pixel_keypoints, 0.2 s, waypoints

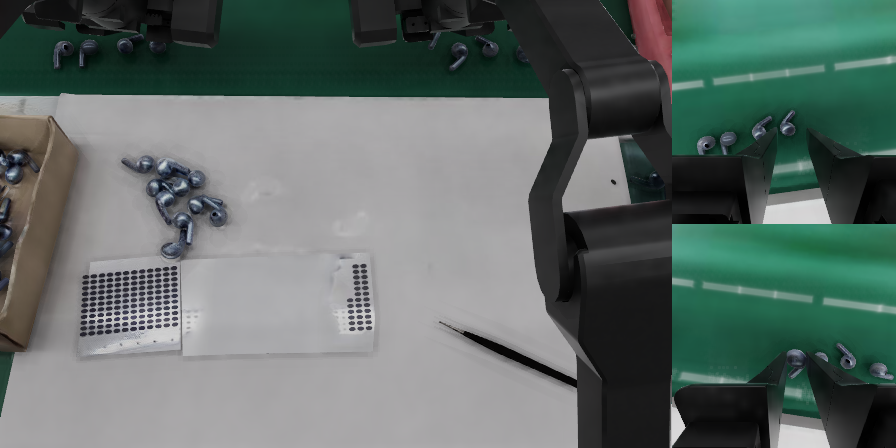R 102 -211 725, -6 -5 100, 99 -12 6, 15. L -199 -212 729, 6 -4 100, 99 13 -6, 27. Camera 630, 0 -42 -91

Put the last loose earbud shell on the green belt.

R621168521581216518608212517 L268153500337205500290197500
